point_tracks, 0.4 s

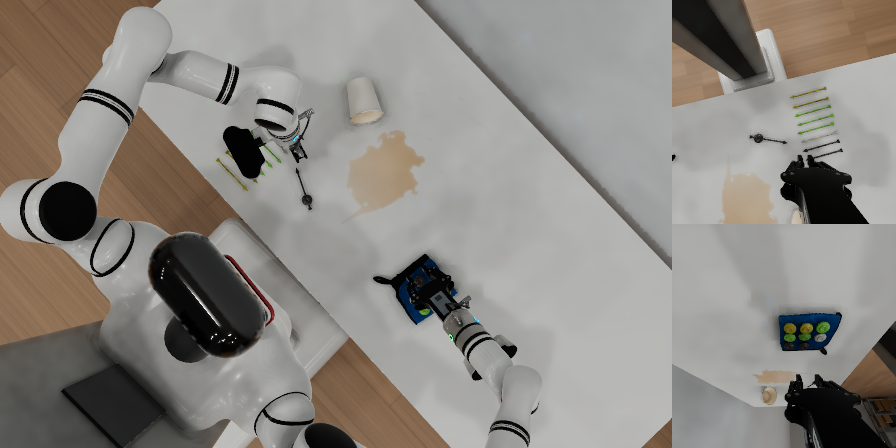R 162 102 1224, -40 -53 75, -82 57 -4, 29. L -86 -160 1272, 1 6 100, -47 -88 6, 13. Camera 1321, 0 -7 -100
0: (450.6, 314.0, 1.134)
1: (428.2, 268.3, 1.225)
2: (407.9, 282.4, 1.223)
10: (289.2, 134.1, 1.152)
11: (290.2, 139.2, 1.273)
12: (297.7, 153.1, 1.271)

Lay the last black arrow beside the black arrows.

0: (451.6, 314.5, 1.134)
1: (429.0, 269.0, 1.225)
2: (409.4, 282.7, 1.223)
10: (290.6, 150.6, 1.151)
11: (287.1, 159.1, 1.271)
12: (302.8, 163.1, 1.270)
